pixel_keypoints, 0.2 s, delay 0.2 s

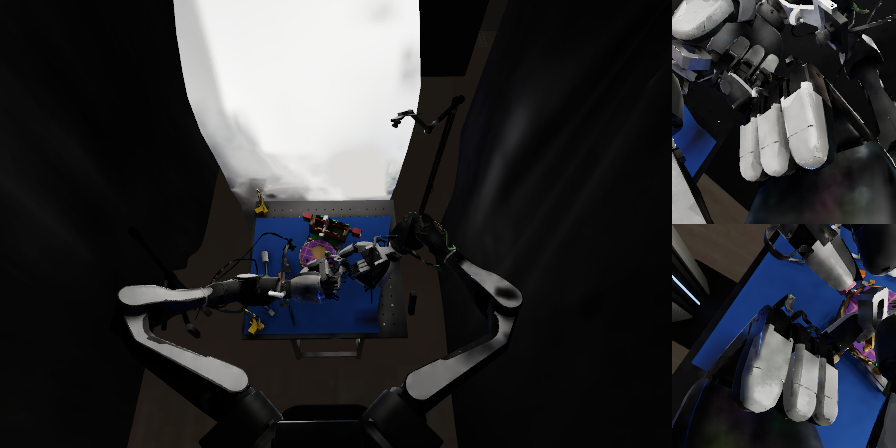R 16 99 1152, -77 -25 59, 6 -94 -33, 9, tips 47 91 64, 49 56 69, 27 75 4, 40 74 -11, 54 71 -26. L -11 116 1120, 54 -1 84, 81 24 -53, 32, tips 29 -104 72, 29 -48 75, 13 -73 13, 26 -76 -3, 41 -77 -15. Camera 1206, 0 -53 -85

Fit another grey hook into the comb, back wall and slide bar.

R541573500505557499506547501t500500500i500500500 L474565510508564507490553511t500500500i500499500m500500500
